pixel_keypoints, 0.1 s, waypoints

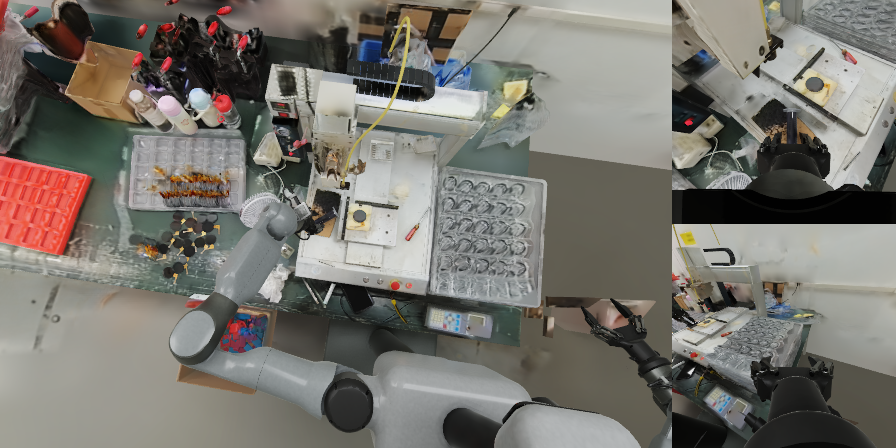R 732 224 957, -20 -67 72, 97 -22 7, 89. L -55 -13 1191, 37 -4 93, 50 85 -16, 45. Camera 1334, 0 -19 -98

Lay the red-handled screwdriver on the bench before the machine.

L469497503489509502479482503
